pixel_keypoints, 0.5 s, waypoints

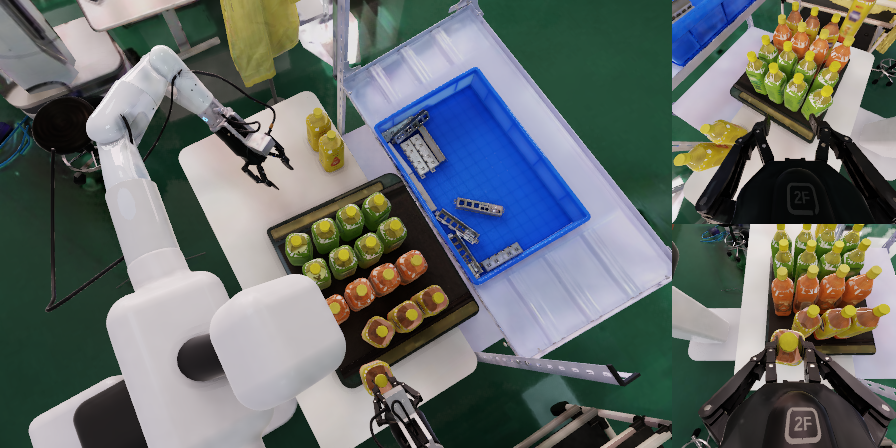R 115 397 1048, -31 -31 90, 87 -47 14, 30. L -149 -130 1184, 60 54 59, -51 83 -24, 66. Camera 1446, 0 -27 -96

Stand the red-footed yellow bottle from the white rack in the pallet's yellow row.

R540732572515698563520690560 L418392500440451499457412501
